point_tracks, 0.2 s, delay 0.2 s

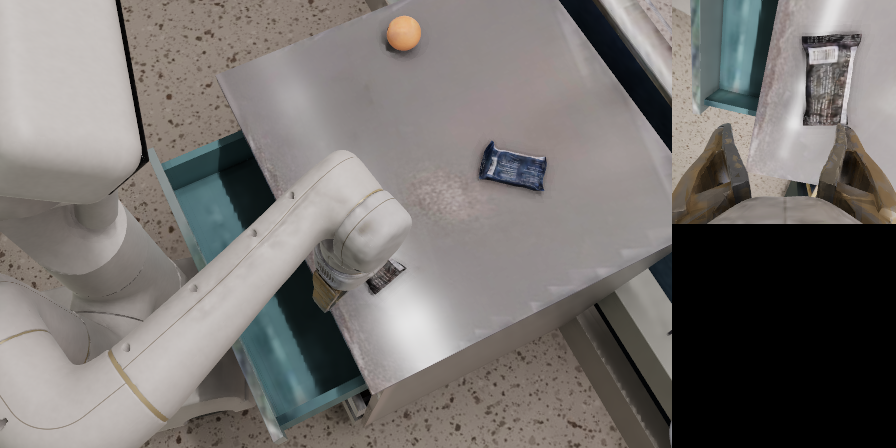R 20 80 960, 0 36 93, 76 -61 23, 96. Camera 1003, 0 -35 -94
0: (352.1, 253.3, 0.848)
1: (318.8, 305.9, 0.947)
2: (380.4, 255.0, 0.974)

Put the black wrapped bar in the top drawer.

0: (355.9, 244.5, 0.857)
1: (322.4, 297.8, 0.955)
2: (383.6, 246.9, 0.983)
